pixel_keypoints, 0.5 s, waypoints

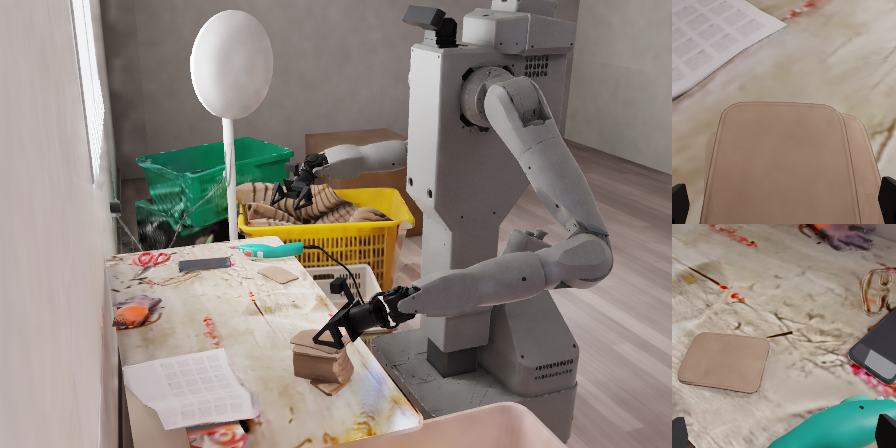R -169 -64 2327, -46 66 -59, -86 -18 47, 89. L -24 250 1647, -79 35 50, 42 -28 86, 89. Camera 919, 0 -94 -34

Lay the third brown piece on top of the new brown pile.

R467437500 L530639499499646501478677497
